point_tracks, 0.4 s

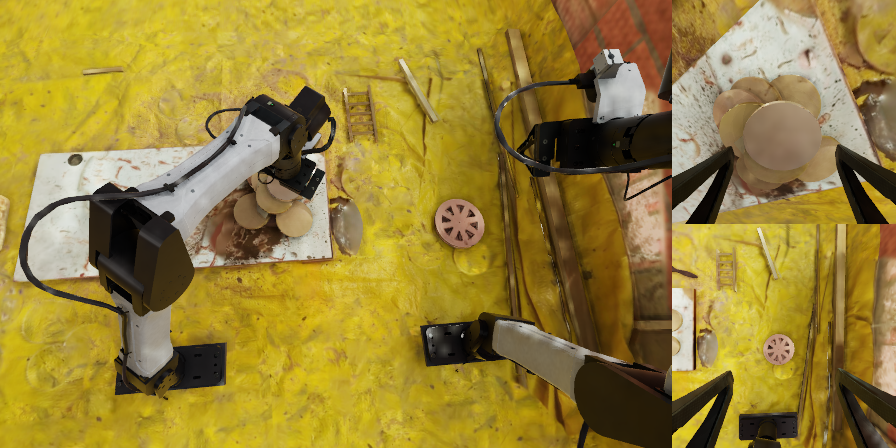R 324 -109 467, -4 -17 98, 100 -8 3, 98. L -108 -99 694, -13 16 98, 89 46 4, 98. Camera 719, 2 -30 -95
0: (636.1, 143.1, 0.349)
1: (517.3, 152.5, 0.465)
2: (596.1, 146.8, 0.469)
10: (285.1, 158.9, 0.576)
11: (310.7, 191.2, 0.696)
12: (262.2, 166.0, 0.691)

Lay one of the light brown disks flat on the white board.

10: (284.0, 163.2, 0.596)
11: (309.5, 193.6, 0.716)
12: (262.4, 169.0, 0.711)
